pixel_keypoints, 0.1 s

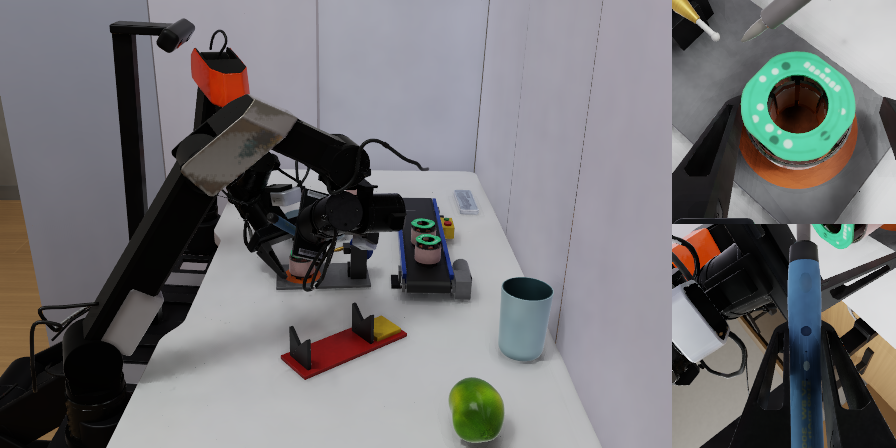R -63 15 1132, -37 17 91, -15 96 -24, 15. L -65 74 1208, 56 77 -31, -73 27 -63, 69. Camera 573, 0 -92 -40

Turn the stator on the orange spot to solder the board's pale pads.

R488495500463505499461523502 L438480511443570507488551501
